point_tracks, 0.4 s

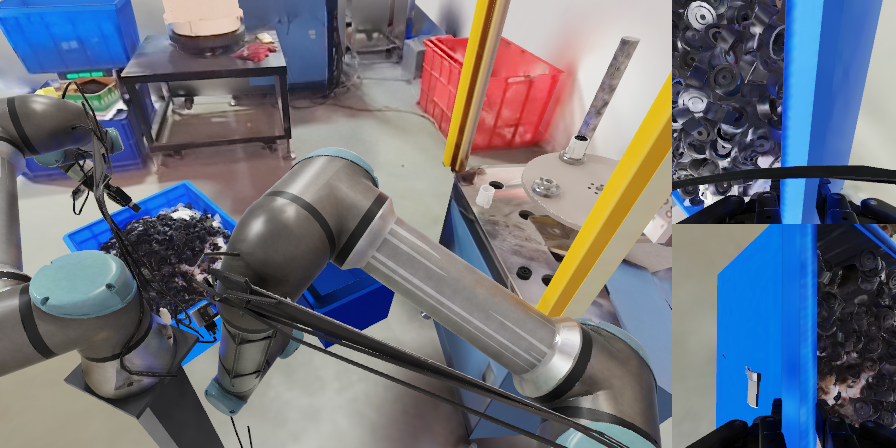R -320 200 1007, -49 20 85, -49 -87 -8, 30. L -678 -51 1289, 66 63 41, -58 8 81, 29. Camera 1236, 0 -75 -66
0: (225.8, 298.0, 0.905)
1: (219.7, 307.5, 1.009)
2: (210.0, 291.5, 1.005)
10: (103.3, 185.3, 1.240)
11: (134.6, 209.8, 1.309)
12: (136.7, 208.2, 1.269)

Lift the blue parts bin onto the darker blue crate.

0: (221.9, 283.7, 0.884)
1: (212.2, 289.1, 0.986)
2: (208.2, 282.4, 0.984)
10: (99.6, 174.0, 1.220)
11: (132.4, 198.7, 1.278)
12: (133.3, 197.9, 1.262)
